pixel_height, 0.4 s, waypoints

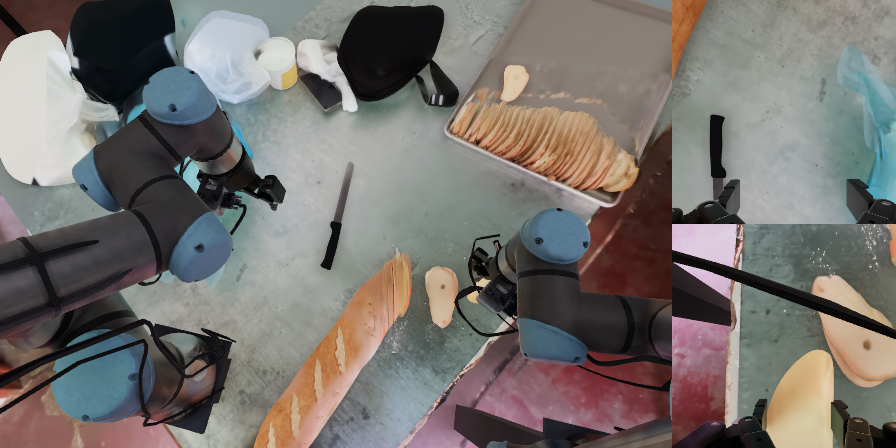R 232 806 170, -1 100 0, -72 0 69, 55. L -235 659 316, -1 100 0, -98 -1 22, 87. Camera 871, -10 92 37, 99 11 0

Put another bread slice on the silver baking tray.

R524200114500482500499 L254202212500500500501
